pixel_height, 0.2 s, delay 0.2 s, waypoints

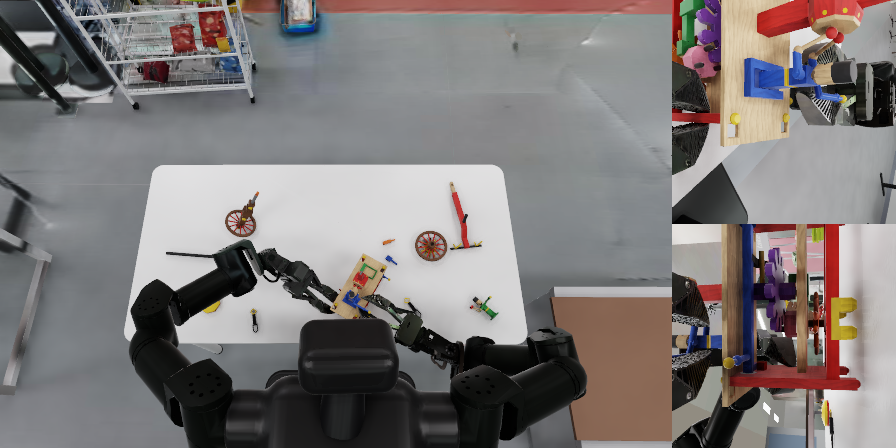R 60 1209 254, -86 -4 50, -50 0 -86, 22. L -13 1283 256, 75 50 -44, -51 0 -86, 8. Camera 1346, -1 93 37, 100 1 0

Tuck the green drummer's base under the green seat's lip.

R367307134499499499501 L336308062501500500492
